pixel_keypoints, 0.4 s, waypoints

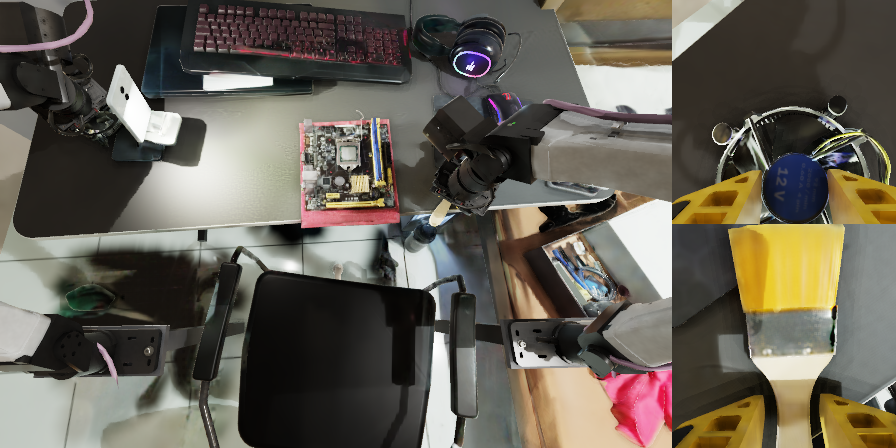R 225 -55 579, 10 14 99, 81 56 -16, 29. L -488 -226 574, -48 -20 85, 66 -72 20, 33. Camera 552, 0 -28 -96

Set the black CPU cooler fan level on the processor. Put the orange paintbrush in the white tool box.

R636433499608453497620465502 L231311500253321494245331506
